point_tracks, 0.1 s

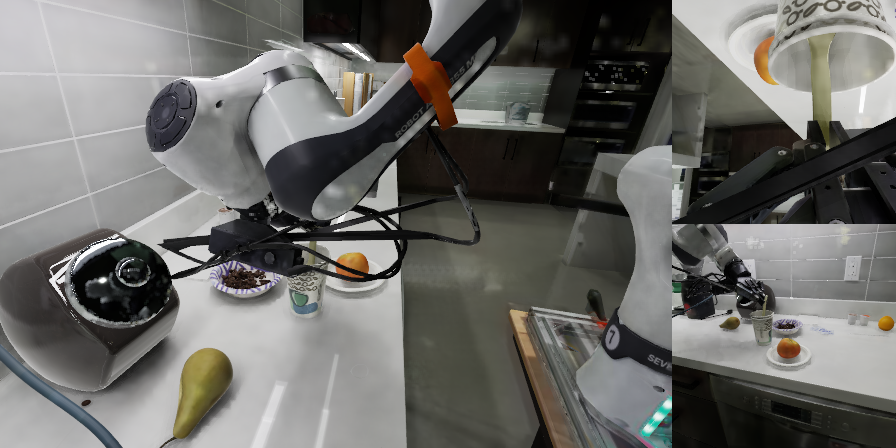R -43 6 606, 31 30 90, -91 -19 37, 12. Camera 422, 4 -92 -40
0: (282.1, 203.7, 0.498)
1: (320.2, 229.1, 0.600)
2: (304.3, 225.6, 0.612)

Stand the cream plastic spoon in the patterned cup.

0: (285.6, 211.6, 0.506)
1: (318.5, 236.0, 0.610)
2: (308.6, 233.7, 0.618)
